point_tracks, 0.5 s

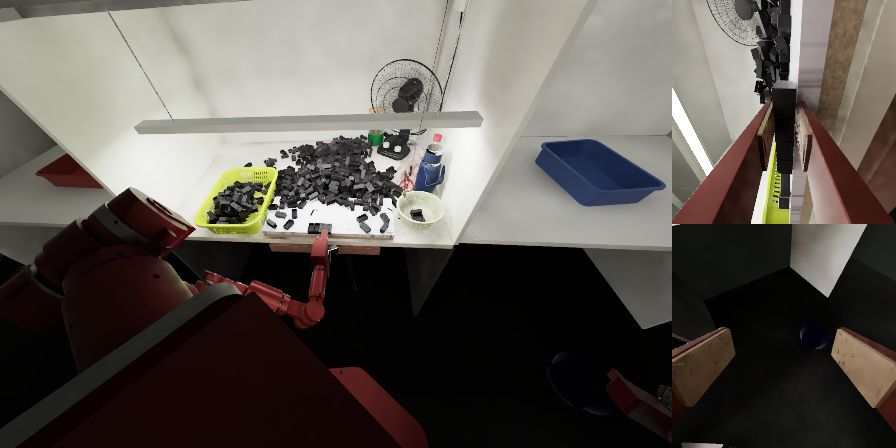R 696 380 527, 53 -2 85, 76 45 -46, 74. L -41 39 842, 8 -75 66, 6 66 75, 15. Base. Head 42 50. Camera 663, -6 -66 -75
0: (675.6, 429.4, 0.425)
1: (610.7, 373.2, 0.549)
2: (666.7, 405.3, 0.505)
10: (321.1, 262.6, 0.763)
11: (325.4, 237.5, 0.855)
12: (324.5, 231.5, 0.829)
base: (0.000, 0.000, 0.000)
head: (0.733, 0.873)

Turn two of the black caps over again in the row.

0: (675.5, 429.4, 0.426)
1: (610.7, 373.1, 0.549)
2: (666.7, 405.3, 0.506)
10: (322.8, 258.5, 0.751)
11: (325.0, 231.8, 0.836)
12: (328.1, 229.1, 0.823)
head: (0.732, 0.872)
